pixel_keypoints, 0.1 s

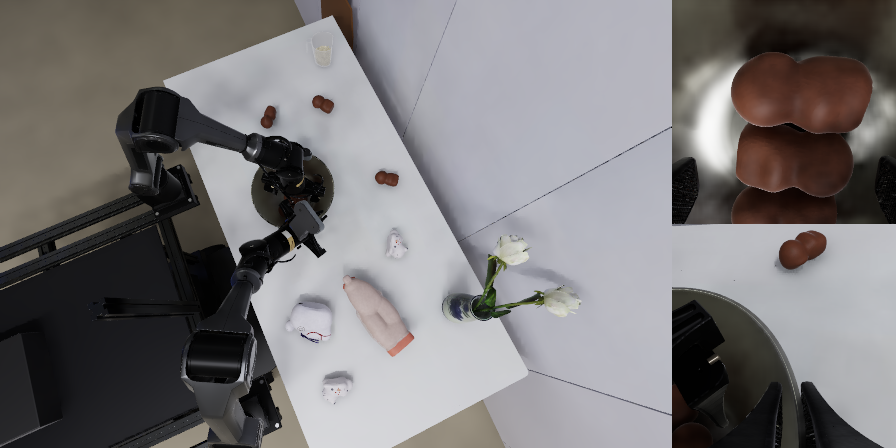R -39 -19 895, 58 -41 70, 60 80 -3, 9. L -113 -80 953, -9 28 96, 97 22 3, 92. Camera 953, 0 -23 -97

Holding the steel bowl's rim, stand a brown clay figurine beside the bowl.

R453520500482484500487494500 L459433518480466515441452517
